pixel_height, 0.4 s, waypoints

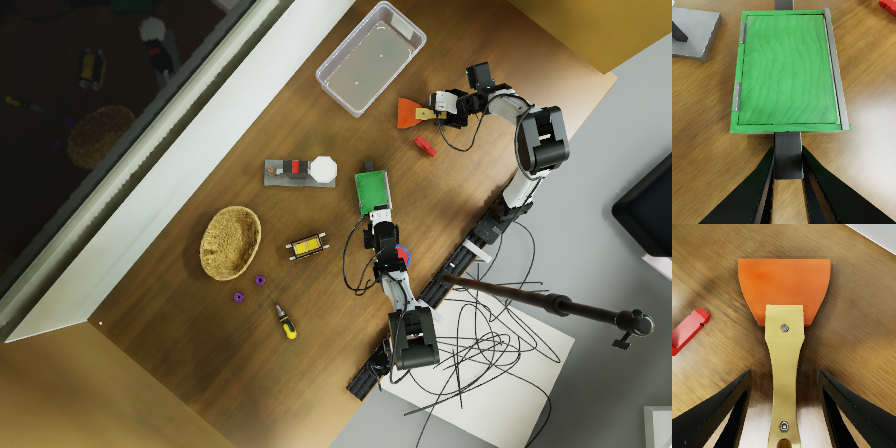R 321 1408 424, -55 83 3, 5 0 100, 61. L 124 1394 91, -9 77 63, 99 0 15, 22. Camera 1424, 0 100 6, 100 0 0

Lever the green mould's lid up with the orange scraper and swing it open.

R439114018500500500457 L377224021496500499478
